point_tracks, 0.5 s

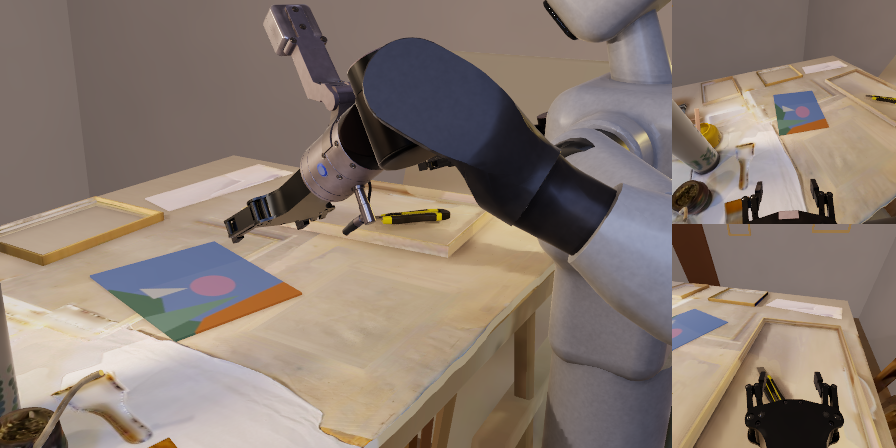R 191 -131 1507, -91 16 39, 32 -33 89, 71. L -68 0 771, -45 33 83, 83 -18 53, 71. Camera 512, 0 -94 -33
0: (487.1, 148.3, 1.461)
1: (424.5, 165.8, 1.467)
2: (433.7, 154.7, 1.547)
10: (320.9, 180.3, 0.672)
11: (307.8, 216.2, 0.795)
12: (231.8, 231.6, 0.748)

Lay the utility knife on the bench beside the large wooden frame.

0: (478.5, 143.6, 1.473)
1: (424.3, 177.4, 1.469)
2: (425.9, 163.4, 1.552)
